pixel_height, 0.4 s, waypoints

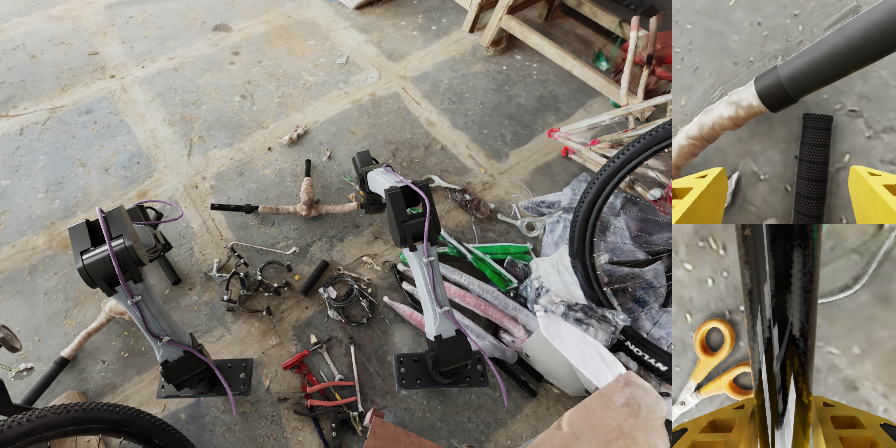R 125 1053 662, 19 95 25, 8 24 -97, 22. L -552 1007 471, -47 85 26, 68 15 72, 59. Camera 1123, 0 87 49, 100 1 0

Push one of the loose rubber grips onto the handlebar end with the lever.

R376204070501500500478 L149250117501503500501
